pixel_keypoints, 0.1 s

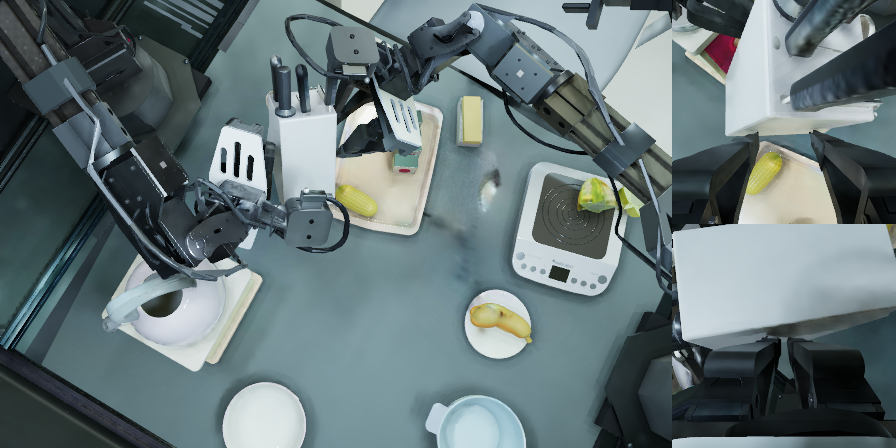R -88 -94 625, 27 -53 80, -18 79 59, 4. L 2 -113 642, -68 39 62, -19 -91 36, 40. Camera 766, -1 -18 -98

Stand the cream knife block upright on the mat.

R390413520441345514440364511 L559295476482336475486391477
